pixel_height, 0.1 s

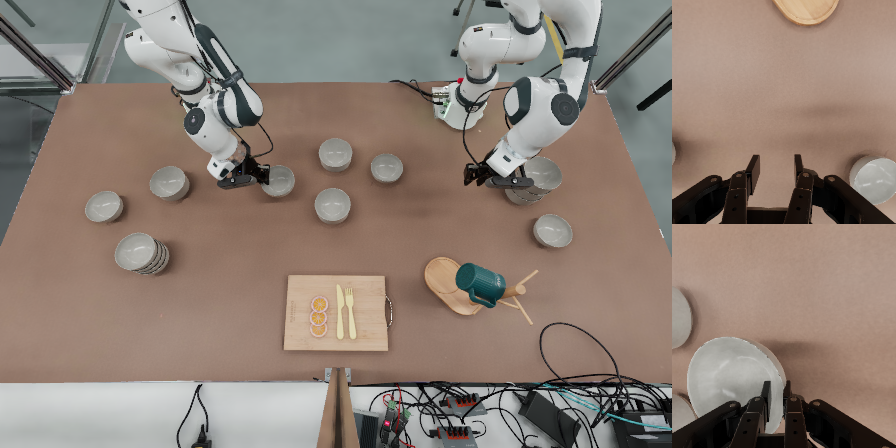R -265 969 532, 30 95 2, -95 30 -2, 16. L 438 867 474, -15 99 3, -99 -15 -1, 41. Camera 1047, 0 94 35, 100 0 0

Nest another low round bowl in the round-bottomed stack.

R248181113500500503484 L456185168499498503501
